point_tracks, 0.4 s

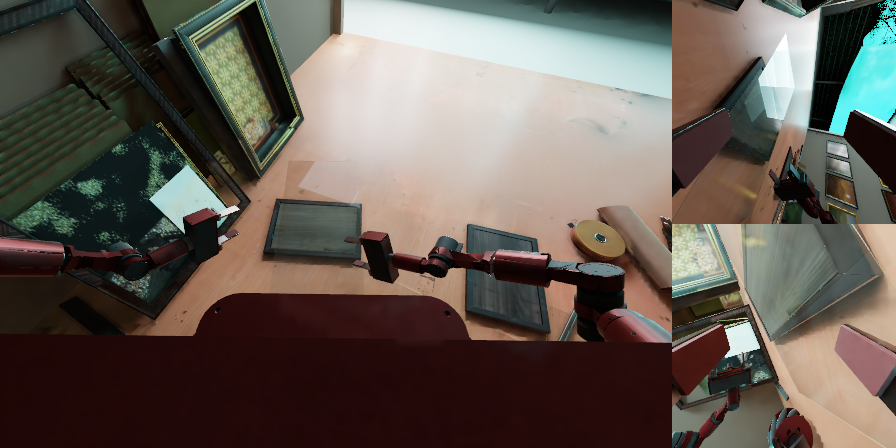R 58 93 921, -72 -8 69, 30 85 42, 91. L -325 -7 874, 58 -41 70, 22 -75 -62, 92. Base. Camera 907, 1 -56 -83
0: (383.3, 257.7, 0.838)
1: (348.6, 237.9, 0.897)
2: (357.8, 264.8, 0.944)
10: (198.7, 238.6, 0.790)
11: (233.7, 208.0, 0.839)
12: (234.1, 234.5, 0.909)
base: (0.000, 0.000, 0.000)

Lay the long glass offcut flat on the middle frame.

0: (391.8, 256.3, 0.843)
1: (358.4, 231.0, 0.887)
2: (361.6, 258.0, 0.944)
10: (198.7, 238.6, 0.790)
11: (233.8, 208.0, 0.839)
12: (234.1, 234.5, 0.909)
